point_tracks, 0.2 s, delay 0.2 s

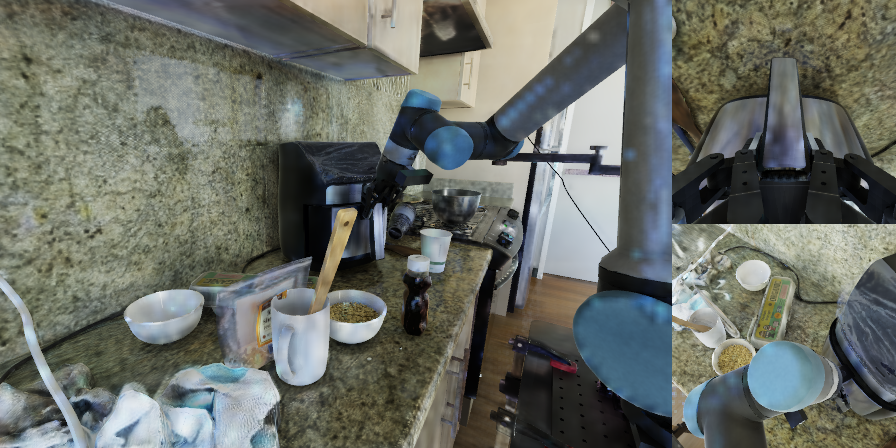R 99 -32 839, -29 78 56, -80 13 -59, 35. Camera 357, 1 -97 -25
0: (392.0, 171.1, 0.772)
1: (381.9, 210.3, 0.855)
2: (366.3, 212.6, 0.823)

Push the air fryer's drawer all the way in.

0: (386.8, 170.7, 0.784)
1: (375.3, 209.6, 0.864)
2: (363.9, 211.3, 0.840)
